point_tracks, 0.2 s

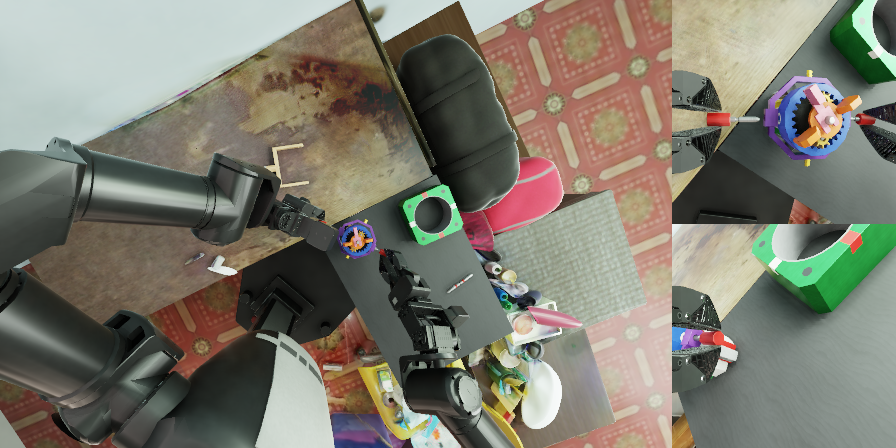R 132 81 747, -25 -57 78, -41 79 45, 14. L -44 -5 743, 36 10 93, -43 90 7, 13. Camera 819, 0 11 -99
0: (405.3, 287.9, 0.653)
1: (388.4, 249.6, 0.739)
2: (382.3, 259.0, 0.754)
10: (297.4, 216.7, 0.632)
11: (316.7, 227.8, 0.744)
12: (322.1, 216.5, 0.742)

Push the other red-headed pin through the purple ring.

0: (402.8, 286.8, 0.651)
1: (384.8, 250.3, 0.740)
2: (381.2, 255.9, 0.749)
10: (297.4, 216.6, 0.632)
11: (317.7, 225.4, 0.744)
12: (321.0, 218.7, 0.742)
